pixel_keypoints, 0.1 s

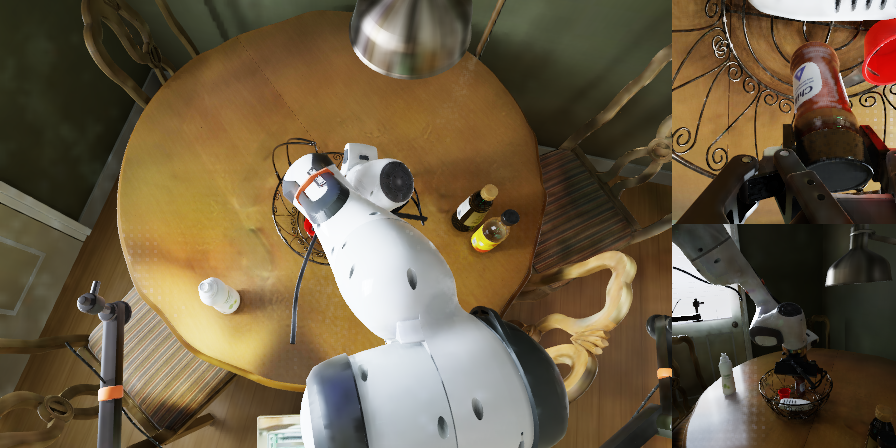R -15 -77 960, -33 -2 95, -72 65 -24, 48. Camera 1004, 0 -33 -94

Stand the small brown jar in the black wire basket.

R511449503498447498490458507
